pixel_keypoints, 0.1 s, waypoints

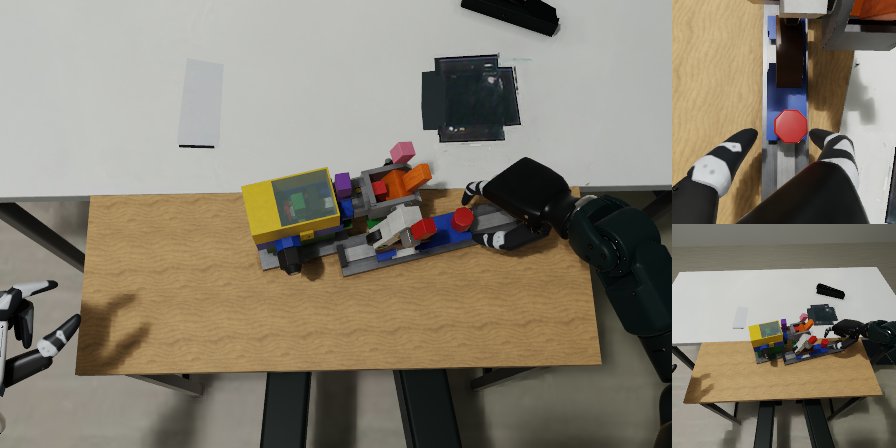R 190 -8 983, -50 32 80, -24 -94 22, 42, tips 9 66 189, 25 126 187, 7 87 132, -14 98 127, -34 112 121. L -308 89 796, 84 -52 16, -46 -83 -31, 38, tips 10 97 185, 0 141 196, 15 94 146, 37 102 140, 57 114 131. Camera 1017, 0 -29 -96

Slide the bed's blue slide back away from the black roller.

R690449508635528507621460508t500501500i500499500r500500500 L139705499213583499246648501t500502499i500498500
